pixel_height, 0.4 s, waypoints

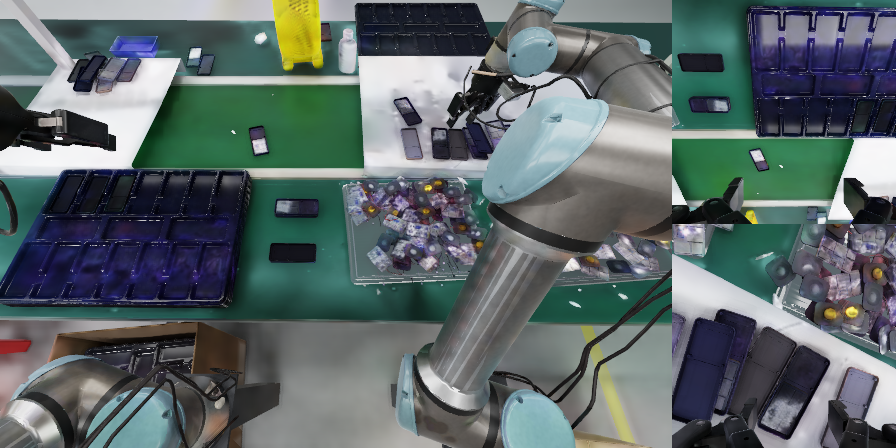R 355 610 643, -17 98 -3, -91 -17 -37, 66. L -366 326 299, -1 87 49, -100 0 -1, 88. Camera 762, 0 89 46, 100 0 0

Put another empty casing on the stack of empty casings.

R485111129494528503501
